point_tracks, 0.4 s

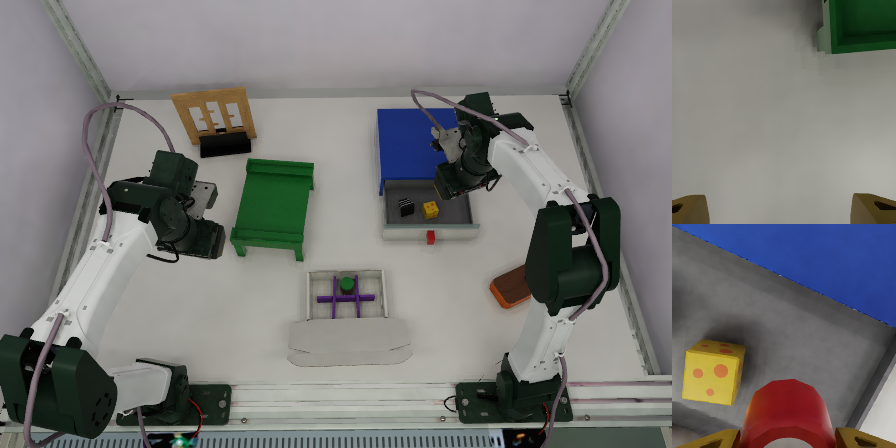R 237 -74 1014, -9 28 96, 91 -36 19, 29. L -246 36 904, 6 26 97, 99 14 -9, 47. Camera 954, -1 -50 -87
0: (474.5, 163.9, 0.899)
1: (442.9, 191.7, 1.009)
2: (464.1, 183.3, 1.018)
10: (174.8, 227.5, 0.788)
11: (217.3, 246.8, 0.901)
12: (181.4, 241.5, 0.907)

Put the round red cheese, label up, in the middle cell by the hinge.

0: (454.0, 184.3, 0.848)
1: (424.5, 207.7, 0.960)
2: (445.0, 202.0, 0.967)
10: (174.9, 227.7, 0.788)
11: (217.5, 246.9, 0.901)
12: (181.4, 241.5, 0.907)
